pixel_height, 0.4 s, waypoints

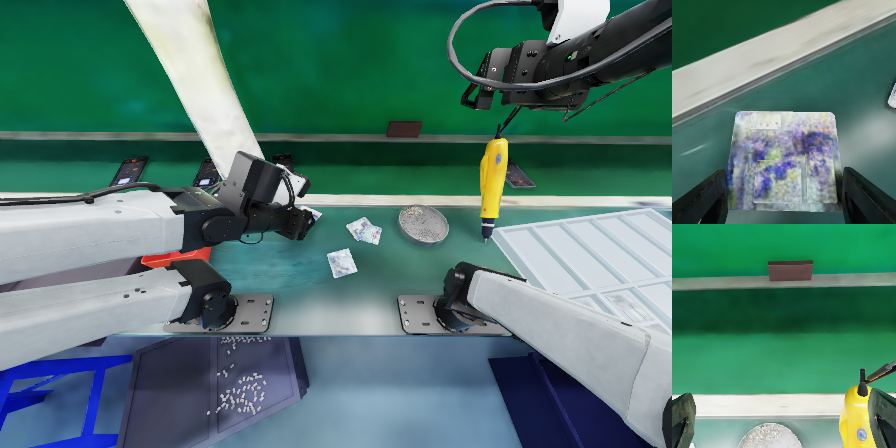R 272 121 363, -2 57 82, 100 2 1, 98. L -89 367 301, 35 72 60, 88 -3 -48, 65. Camera 425, 0 80 61, 100 0 0

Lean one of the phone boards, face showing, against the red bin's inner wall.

R497097304 L259220086463536536486
